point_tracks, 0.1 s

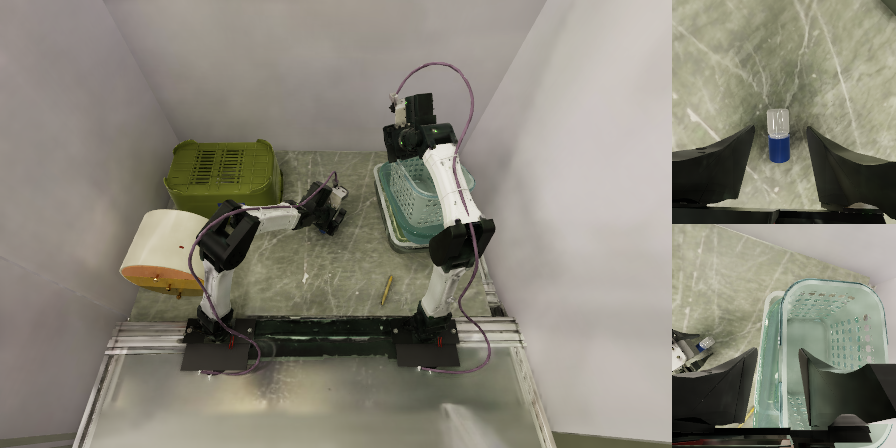R 191 -216 917, -13 -23 96, 96 -28 6, 51. L -23 -8 1081, 45 -4 89, 74 58 -34, 66. Camera 949, 3 -52 -85
0: (413.8, 153.1, 0.801)
1: (387.8, 155.9, 0.915)
2: (409.9, 149.7, 0.919)
10: (312.3, 222.8, 0.974)
11: (338.4, 228.6, 1.066)
12: (320.9, 214.8, 1.096)

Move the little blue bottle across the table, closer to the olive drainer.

0: (413.8, 153.2, 0.801)
1: (388.0, 155.9, 0.915)
2: (409.7, 149.7, 0.919)
10: (312.3, 223.4, 0.979)
11: (338.0, 229.5, 1.072)
12: (321.0, 215.5, 1.101)
